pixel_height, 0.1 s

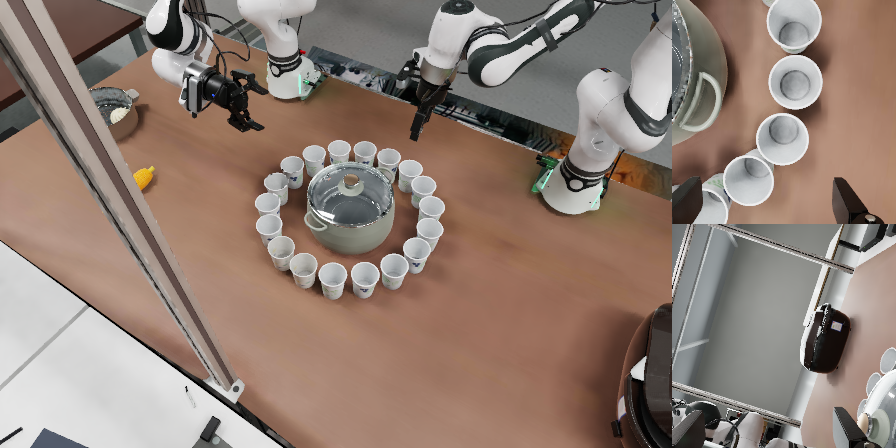R -180 718 893, 82 1 -57, -20 94 -27, 89. L 227 853 978, -11 99 1, 44 3 90, 89. Camera 1090, 0 80 61, 100 1 0

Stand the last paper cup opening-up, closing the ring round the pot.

R264112372500500500500 L429115288503503500501
